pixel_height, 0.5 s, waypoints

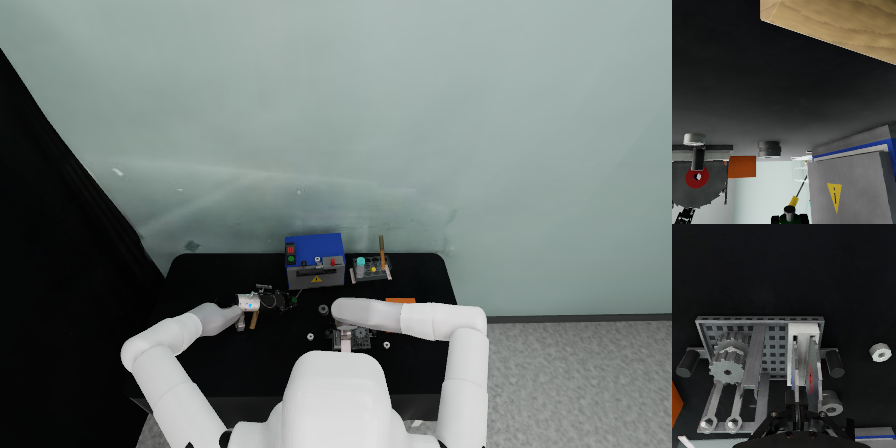R 47 1109 537, -2 96 28, -100 -1 -5, 3. L -134 1094 634, 84 45 30, -33 0 94, 19. Camera 1194, 2 73 69, 100 -2 0

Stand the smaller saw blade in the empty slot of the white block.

R341329085500500500515 L292302100500500500481
